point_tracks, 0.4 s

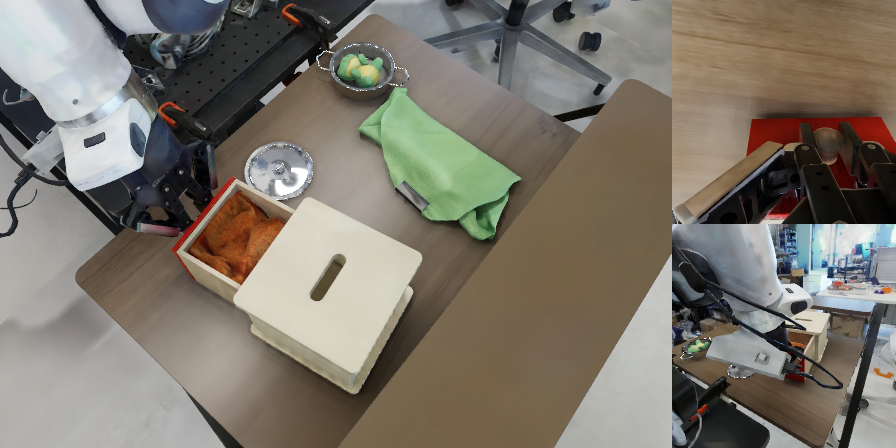R -165 -1 649, 29 58 76, 52 -77 38, 24. Camera 629, 0 -45 -89
0: (148.3, 158.3, 0.557)
1: (191.9, 237.1, 0.640)
2: (213.6, 210.1, 0.657)

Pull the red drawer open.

0: (147.9, 156.8, 0.556)
1: (197.4, 228.5, 0.643)
2: (207.3, 216.2, 0.651)
